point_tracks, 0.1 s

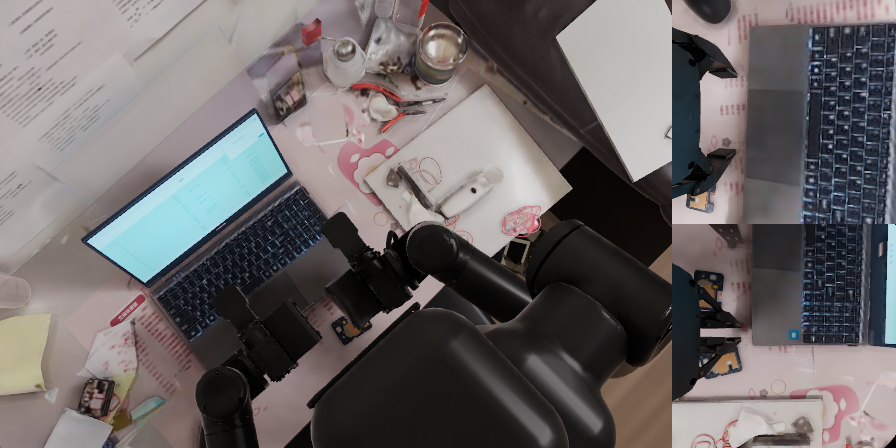R 57 108 1179, -7 10 99, 79 -61 11, 13. L -107 235 1180, -1 16 99, 76 -64 11, 103. Camera 1205, 0 -18 -98
0: (374.2, 280.3, 1.060)
1: (359.1, 286.4, 1.177)
2: (373.0, 275.6, 1.181)
10: (274.0, 350.8, 1.061)
11: (304.5, 327.0, 1.187)
12: (254.0, 369.9, 1.173)

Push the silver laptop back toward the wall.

0: (370.0, 276.1, 1.067)
1: (355.7, 282.5, 1.184)
2: (369.0, 272.0, 1.188)
10: (270.6, 346.8, 1.068)
11: (301.5, 323.6, 1.193)
12: (250.9, 366.4, 1.179)
